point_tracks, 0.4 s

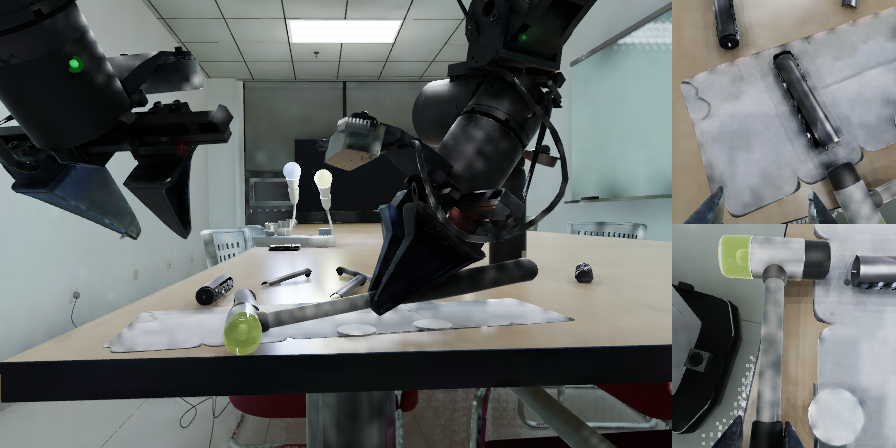R 37 50 325, -58 80 -13, -21 1 98, 17. L -133 1 313, 17 70 70, 97 -1 -22, 38. Camera 97, -1 -100 -2
0: (471.8, 165.7, 0.340)
1: (393.8, 294.9, 0.306)
2: (377.8, 287.6, 0.343)
10: (46.8, 69.2, 0.230)
11: (188.0, 225.3, 0.307)
12: (118.1, 226.3, 0.320)

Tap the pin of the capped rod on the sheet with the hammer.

0: (454.0, 168.6, 0.364)
1: (374.6, 286.3, 0.340)
2: (367.4, 282.7, 0.359)
10: (46.7, 69.3, 0.229)
11: (188.4, 225.4, 0.307)
12: (117.5, 226.5, 0.320)
